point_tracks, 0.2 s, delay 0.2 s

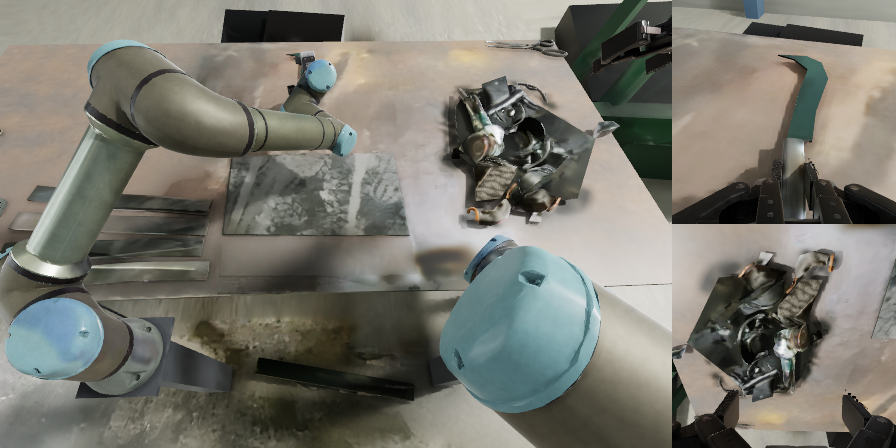R 479 -263 542, -2 2 100, -100 4 -2, 87. L -103 -454 1091, -21 -28 94, 96 -22 15, 21. Camera 749, 1 -50 -87
0: (703.1, 20.9, 0.422)
1: (651.8, 66.7, 0.543)
2: (589.2, 68.4, 0.541)
10: (310.3, 86.0, 0.979)
11: (311.5, 89.3, 1.094)
12: (299.6, 91.2, 1.088)

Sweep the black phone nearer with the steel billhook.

10: (310.4, 89.6, 0.989)
11: (314.5, 92.1, 1.106)
12: (296.9, 94.8, 1.097)
